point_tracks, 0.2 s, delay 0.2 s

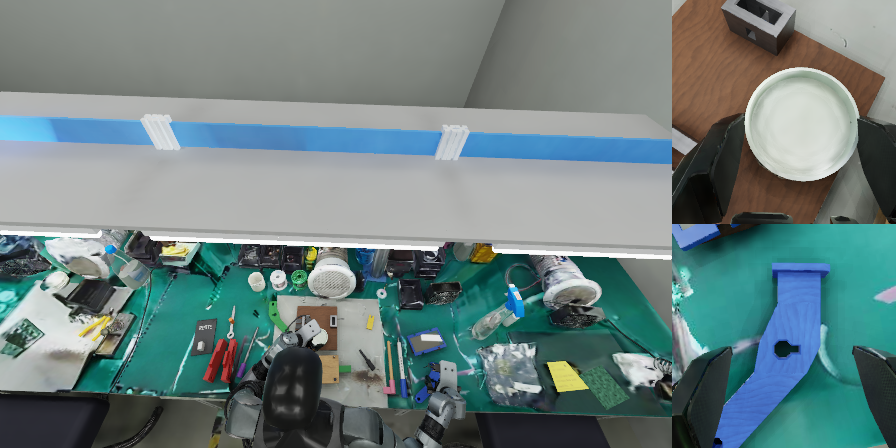R 347 535 922, 10 16 98, 98 18 -12, 66. L -67 427 1014, 61 21 76, 49 66 -57, 60. Camera 1090, 2 -64 -76
0: (448.7, 397.5, 0.804)
1: (424.9, 377.6, 0.927)
2: (450.6, 384.0, 0.916)
10: (294.8, 341.5, 0.923)
11: (323.0, 347.4, 0.991)
12: (313.4, 328.1, 1.037)

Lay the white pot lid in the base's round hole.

0: (448.7, 397.5, 0.804)
1: (424.9, 377.7, 0.927)
2: (450.5, 384.0, 0.916)
10: (295.0, 341.9, 0.927)
11: (322.4, 347.1, 0.998)
12: (313.4, 329.5, 1.041)
